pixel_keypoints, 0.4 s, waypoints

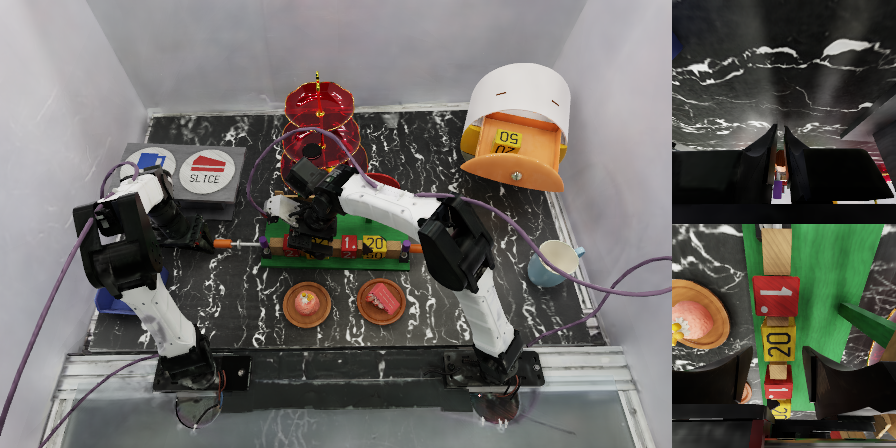R -43 42 994, -36 46 81, 4 -86 51, 66. L -314 58 1045, 14 54 83, 5 -84 54, 5. Camera 940, -2 -51 -86

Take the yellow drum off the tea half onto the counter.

R499497520480555519482508518 L352495500374531498372540502
